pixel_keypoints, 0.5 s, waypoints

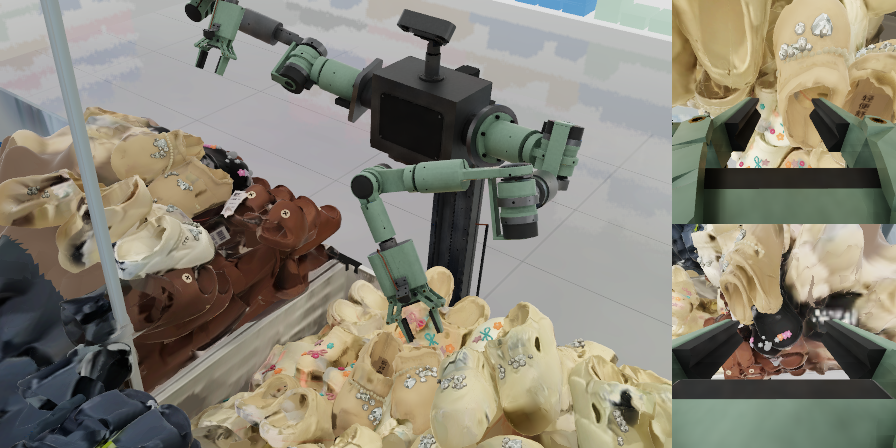R -354 -423 2071, -34 93 12, -72 -34 61, 75. L 184 227 1555, 38 92 9, -89 34 29, 54. Camera 2248, 0 -83 -56

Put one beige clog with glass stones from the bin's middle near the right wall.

R387211500384279500363268500 L577620513582705514616688512
